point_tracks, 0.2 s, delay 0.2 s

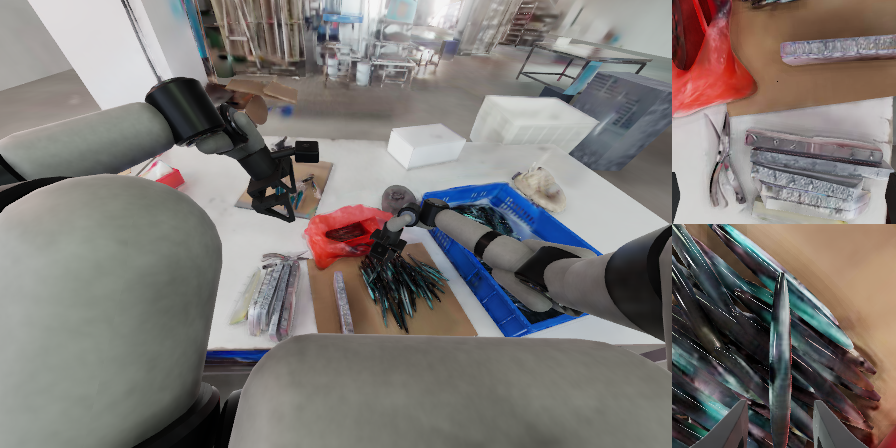R 141 121 720, -21 85 49, -85 -40 34, 28. L -97 -45 480, 38 61 69, 9 72 -68, 89. Base. Camera 676, 4 -69 -72
0: (392.2, 230.6, 0.662)
1: (386.9, 265.2, 0.712)
2: (373.1, 258.2, 0.729)
10: (255.1, 157.1, 0.397)
11: (289.4, 221.0, 0.443)
12: (291.8, 187.3, 0.518)
base: (0.000, 0.000, 0.000)

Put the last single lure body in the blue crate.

0: (391.8, 230.6, 0.664)
1: (386.1, 264.7, 0.716)
2: (372.3, 257.6, 0.732)
10: (255.2, 157.1, 0.397)
11: (289.3, 221.2, 0.443)
12: (291.9, 187.3, 0.518)
